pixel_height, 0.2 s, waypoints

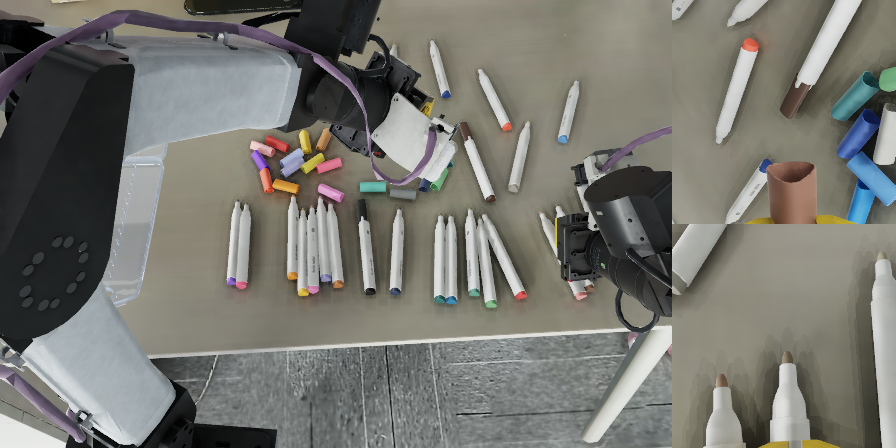R 252 580 349, -9 67 74, 99 -1 12, 3. L 68 491 441, 62 69 38, -50 71 -50, 10. Camera 606, -4 85 53, 100 4 0

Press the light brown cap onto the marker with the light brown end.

R572228017500500500499 L415120114499500501490
